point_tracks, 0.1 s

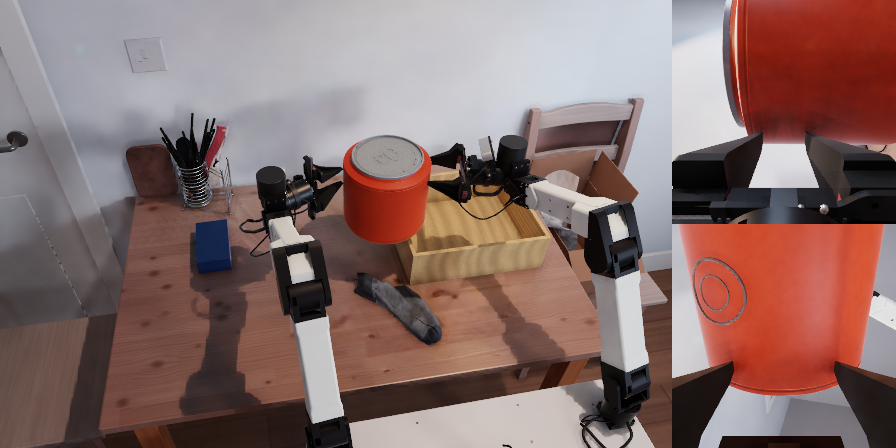R 222 -121 1308, -100 -4 7, -8 67 -74, 88. L 5 -109 1313, 83 -39 41, 2 74 67, 40. Camera 1113, 0 -72 -69
0: (483.7, 173.7, 1.300)
1: (430.2, 158.4, 1.348)
2: (432.5, 186.4, 1.269)
10: (294.3, 196.3, 1.264)
11: (338.5, 187.3, 1.333)
12: (338.2, 167.0, 1.293)

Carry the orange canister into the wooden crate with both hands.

0: (491.8, 173.0, 1.279)
1: (435.6, 158.1, 1.310)
2: (443.5, 190.2, 1.237)
10: (320.8, 189.3, 1.254)
11: (369.0, 184.9, 1.307)
12: (370.2, 166.0, 1.266)
